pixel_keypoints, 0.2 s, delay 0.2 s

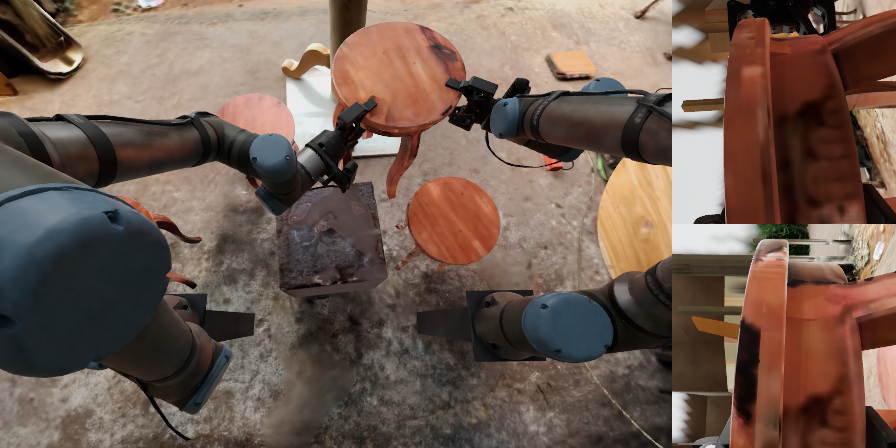R 253 -308 742, -88 -45 15, 2 27 96, 74. L 80 -257 727, 72 -66 23, -5 28 96, 74. Camera 1428, 0 -29 -96

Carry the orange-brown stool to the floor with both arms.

R656330516612288546605311493 L500368522536335493539313547
